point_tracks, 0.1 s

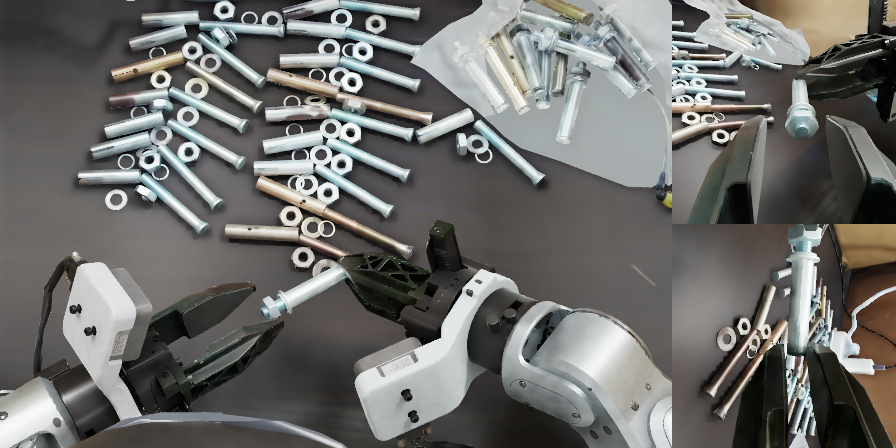R 14 32 694, -74 -28 61, -23 -75 -63, 10. L -52 57 678, 84 -46 30, 54 58 -61, 30. Camera 759, 0 -31 -95
0: (511.2, 335.3, 0.622)
1: (362.1, 288.6, 0.704)
2: (352.2, 255.6, 0.685)
10: (84.6, 407.3, 0.642)
11: (274.1, 338.0, 0.663)
12: (235.7, 288.2, 0.693)

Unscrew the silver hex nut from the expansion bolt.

0: (509.2, 334.8, 0.621)
1: (357.0, 283.1, 0.699)
2: (350.5, 261.3, 0.686)
10: (89.0, 411.7, 0.643)
11: (277.8, 351.6, 0.677)
12: (240.6, 284.3, 0.680)
